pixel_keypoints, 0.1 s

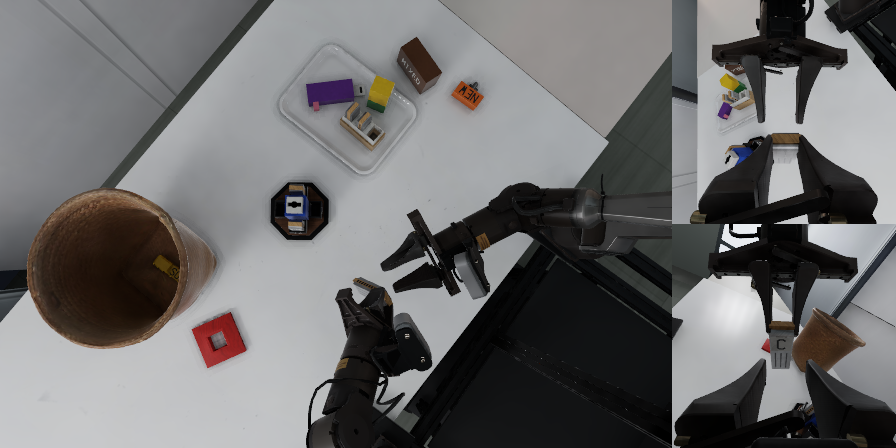R 98 82 702, -87 48 13, -49 -77 -41, 41. L 71 119 675, 30 -58 76, 48 78 40, 26. Camera 938, 0 -7 -100

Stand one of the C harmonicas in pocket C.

R622533498564606502546562501 L526709500548620492543607508
